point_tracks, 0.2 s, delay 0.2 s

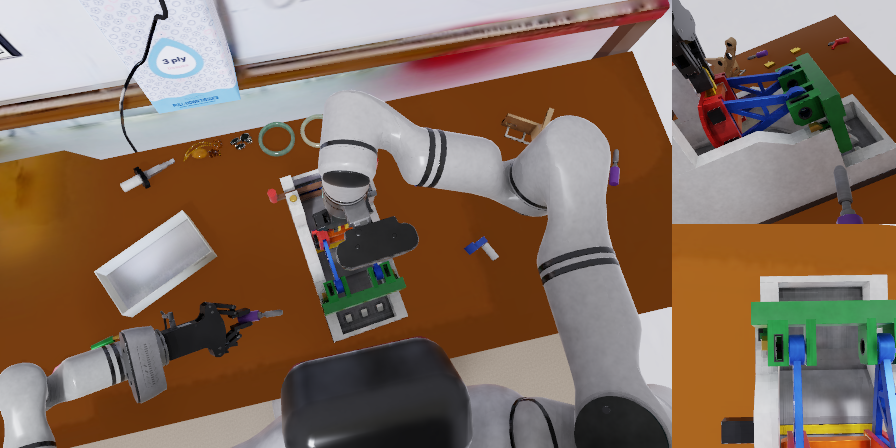R 9 -2 827, -1 23 97, -95 31 -9, 20. L -156 157 870, 80 -21 56, 18 98 12, 15. Camera 975, 0 -25 -97
0: (343.9, 201.7, 0.710)
1: (353.9, 218.7, 0.829)
2: (330.0, 226.6, 0.825)
10: (171.7, 343.2, 0.803)
11: (244.2, 328.7, 0.872)
12: (240.0, 308.3, 0.868)

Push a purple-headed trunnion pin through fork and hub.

0: (339.0, 194.0, 0.728)
1: (346.3, 221.0, 0.842)
2: (334.6, 224.9, 0.840)
10: (171.6, 343.1, 0.803)
11: (243.2, 324.1, 0.872)
12: (240.8, 312.6, 0.869)
